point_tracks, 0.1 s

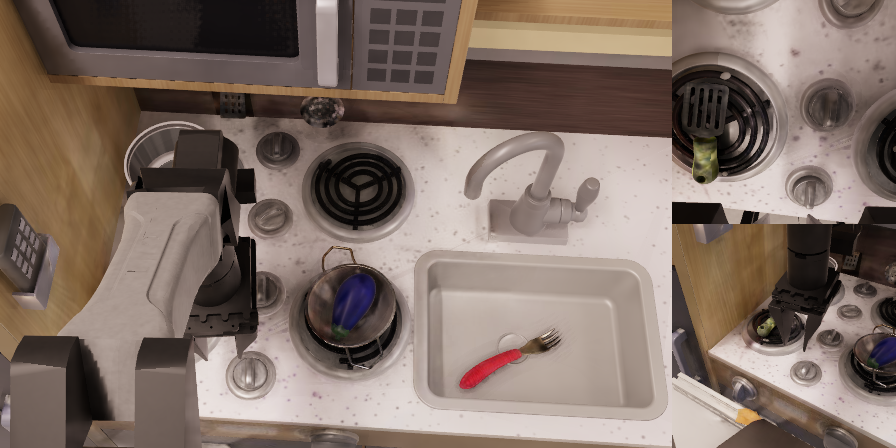R -115 128 850, 0 42 91, 100 -5 3, 31. Camera 870, 0 -47 -88
0: (205.9, 312.2, 0.741)
1: (196.9, 352.6, 0.849)
2: (247.3, 349.7, 0.850)

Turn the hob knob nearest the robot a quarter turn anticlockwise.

0: (219.6, 311.3, 0.738)
1: (208.7, 358.4, 0.843)
2: (260.3, 355.4, 0.844)
